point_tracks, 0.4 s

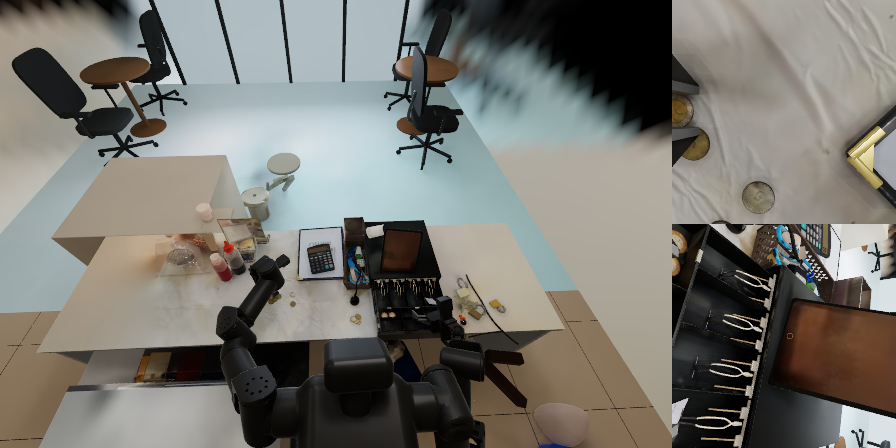R 351 331 1130, -26 -26 93, 95 -25 19, 107. L -295 324 1326, 8 69 72, 74 45 -50, 25. Camera 1243, 0 -64 -77
0: (441.9, 324.4, 1.018)
1: (409.5, 311.4, 1.117)
2: (437.6, 301.8, 1.142)
10: (266.9, 279.1, 1.239)
11: (276.4, 295.7, 1.315)
12: (270.4, 290.3, 1.338)

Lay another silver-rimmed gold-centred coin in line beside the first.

10: (265.8, 276.0, 1.215)
11: (275.3, 292.9, 1.292)
12: (269.8, 287.9, 1.312)
